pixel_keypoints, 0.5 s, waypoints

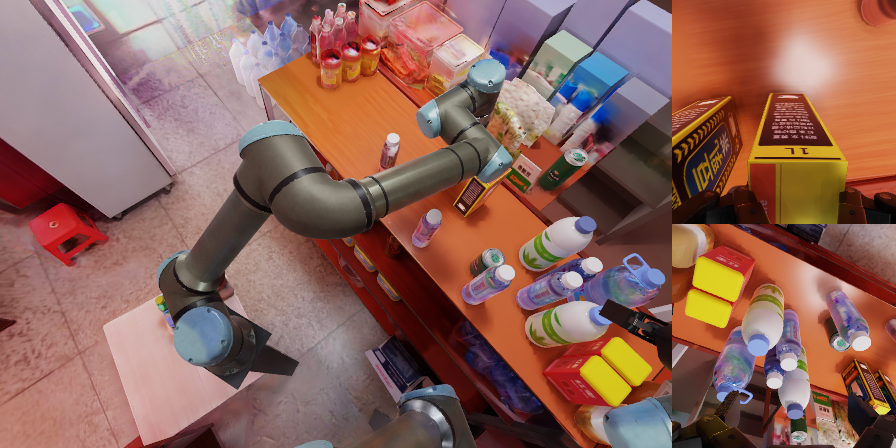R 479 155 551, 25 -2 97, -88 -43 22, 87. L 374 -215 1018, 18 31 93, -45 -81 36, 50. Camera 1793, 0 -41 -91

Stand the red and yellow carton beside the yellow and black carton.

R852687500837672499761620501 L634356500617374504636409496
